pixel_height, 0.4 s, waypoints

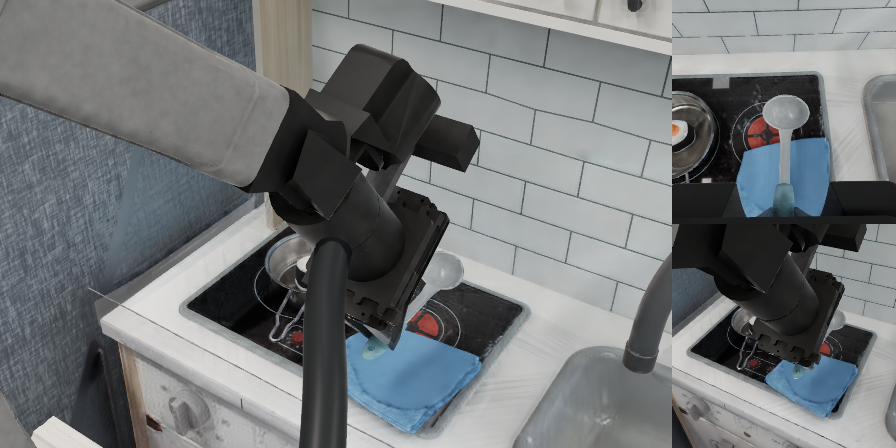R 35 451 497, 37 80 47, 80 -2 -59, 16. Camera 513, 0 57 82, 100 0 0

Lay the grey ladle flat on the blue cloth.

R377363039495499506485
